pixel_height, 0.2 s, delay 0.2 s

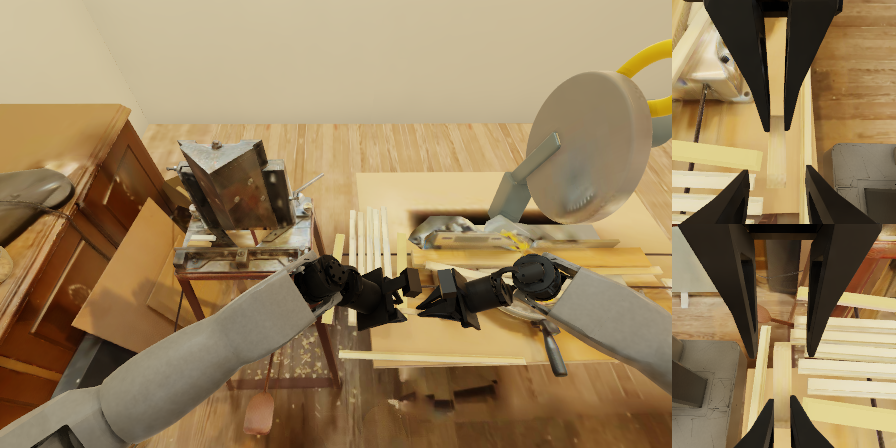R 179 634 244, -78 63 -3, -3 0 100, 10. L 131 629 242, 72 69 1, 2 -1 -100, 34. Base. Head 0 56. Camera 823, 1 81 58, 100 -1 0

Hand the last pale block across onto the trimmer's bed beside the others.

R423311189500500500490 L404311192500500500466 B500500500
